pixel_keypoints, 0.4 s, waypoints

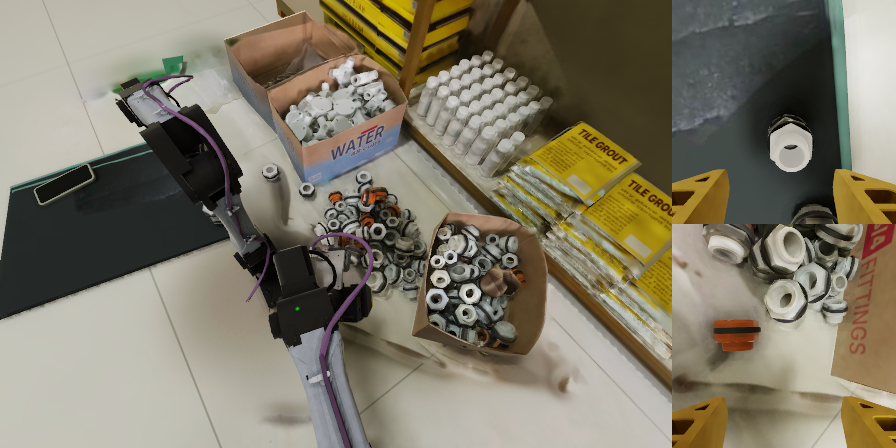R 26 145 616, 42 5 90, 90 -10 -42, 55. L -391 -170 817, -6 28 96, 98 -19 11, 47. Camera 784, 1 -47 -89

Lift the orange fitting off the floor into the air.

R478650671492625638518624645 L336369500371403501343411500
